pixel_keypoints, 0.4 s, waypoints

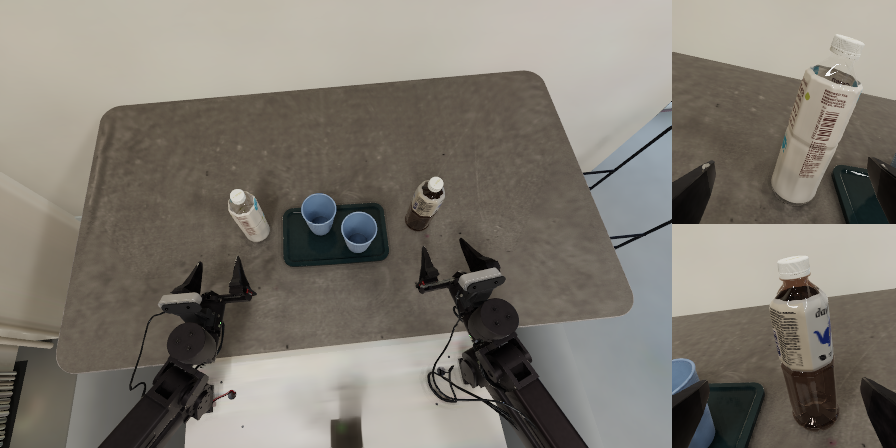R 227 49 743, -27 -84 48, 95 -16 25, 88. L -246 87 747, 2 -86 51, 96 -13 -25, 88. Camera 867, -1 -38 -92

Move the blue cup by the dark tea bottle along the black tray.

R593607548537563554576526547 L437601576478536574433520558
